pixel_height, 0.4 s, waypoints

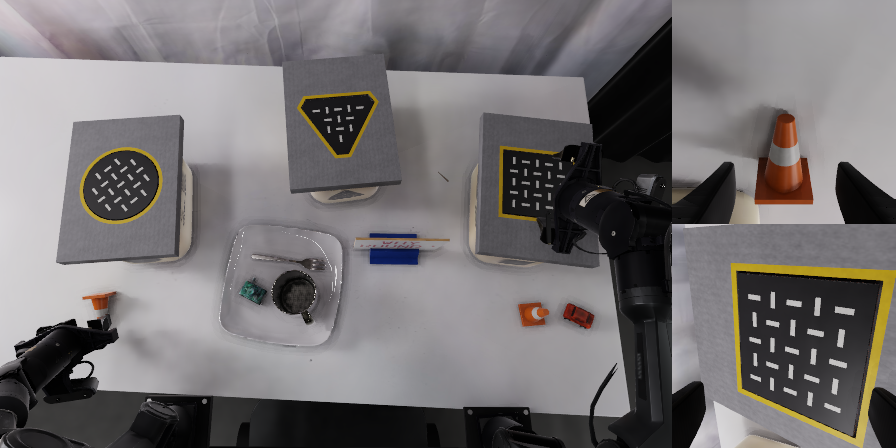R 351 634 246, 6 84 54, -12 54 -83, 99. L -473 802 41, -7 88 47, -99 -1 -13, 58. Camera 859, -1 96 29, 100 1 0

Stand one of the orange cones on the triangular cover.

R556191226500500499501 L099316018502501500499
